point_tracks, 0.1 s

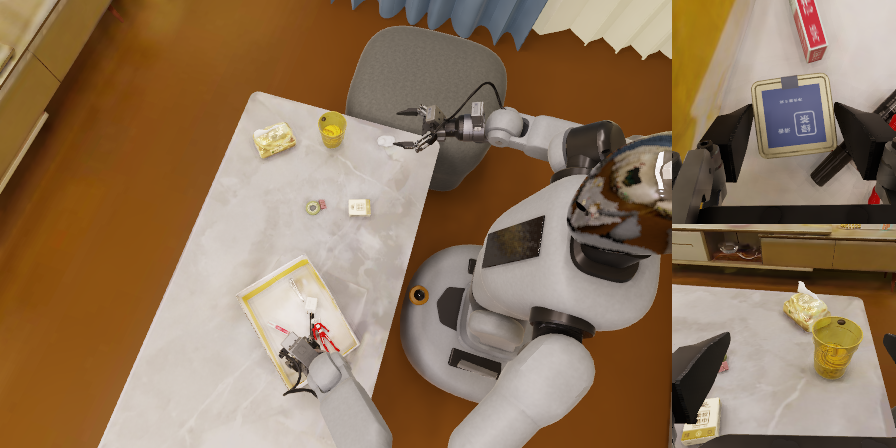R 170 -274 1247, -95 -5 30, 15 -94 32, 98. L -119 361 1267, -36 4 93, 66 -69 29, 58. Camera 1360, 1 -31 -95
0: (437.7, 128.2, 1.211)
1: (392.7, 146.8, 1.228)
2: (397.3, 111.2, 1.266)
10: (307.3, 357.4, 1.155)
11: (304.3, 337.2, 1.278)
12: (286.0, 357.8, 1.255)

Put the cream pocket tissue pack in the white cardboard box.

0: (436.7, 130.6, 1.212)
1: (391.8, 149.2, 1.231)
2: (396.4, 113.6, 1.268)
10: (307.9, 357.9, 1.148)
11: (304.6, 337.7, 1.271)
12: (286.4, 358.8, 1.248)
